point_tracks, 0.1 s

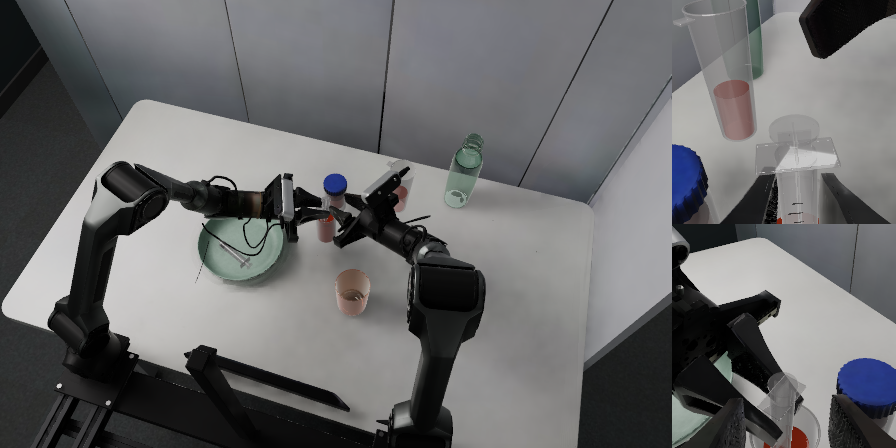R 13 -38 1135, -67 -41 62, 72 -55 42, 37. L -29 -33 1197, 95 5 30, 13 84 -53, 16. Camera 1119, 0 -52 -85
0: (385.2, 229.5, 1.060)
1: (332.2, 212.9, 1.123)
2: (352.4, 197.7, 1.147)
10: (267.1, 205.5, 1.161)
11: (323.3, 215.6, 1.188)
12: (321.4, 201.9, 1.206)

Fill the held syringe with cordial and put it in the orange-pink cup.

0: (379.6, 227.1, 1.070)
1: (327.3, 210.7, 1.132)
2: (347.3, 195.8, 1.156)
10: (267.1, 205.5, 1.161)
11: (322.9, 212.6, 1.192)
12: (321.8, 204.9, 1.202)
